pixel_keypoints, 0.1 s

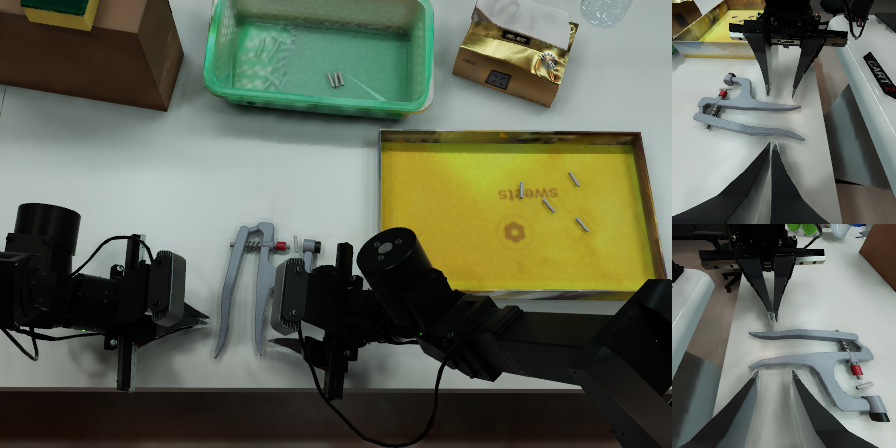R -59 111 852, -83 14 54, 10 -92 38, 35. L -154 106 851, 82 20 54, 2 93 -38, 0. Camera 850, 2 -39 -92

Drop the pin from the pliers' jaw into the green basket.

R539637455446672475461609478 L237630473347667475348640475
